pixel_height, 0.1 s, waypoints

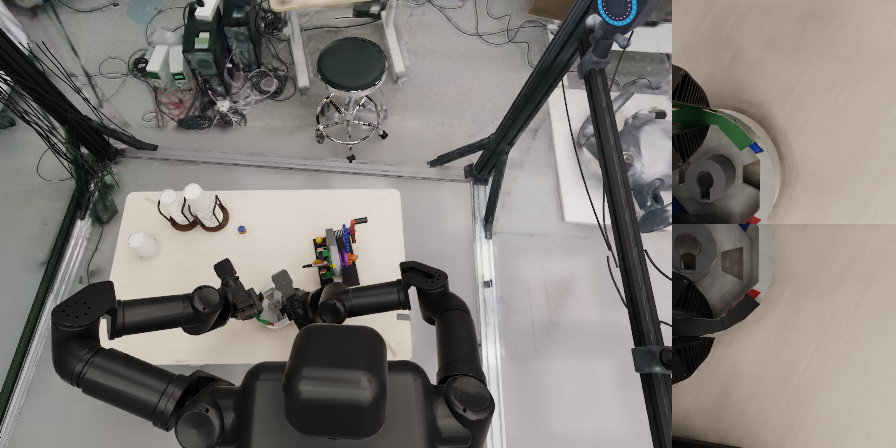R -152 1270 271, -26 87 42, 86 0 52, 14. L -257 1228 210, 1 100 -2, 86 0 52, 12. Camera 1288, -1 93 38, 100 1 0

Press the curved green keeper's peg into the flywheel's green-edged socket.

R291295018500500500486 L254312058501500501488
